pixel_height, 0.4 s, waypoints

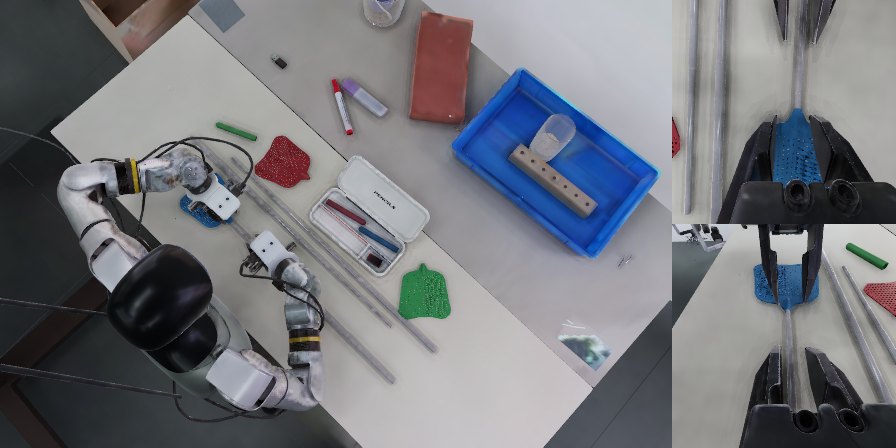R -160 1415 318, -61 51 60, 70 1 71, 19. L -217 1411 374, 36 87 -33, -66 -1 -75, 27. Camera 1431, 1 97 25, 100 -1 0

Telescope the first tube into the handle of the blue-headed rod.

R269256043501500501501 L235223041499501500501
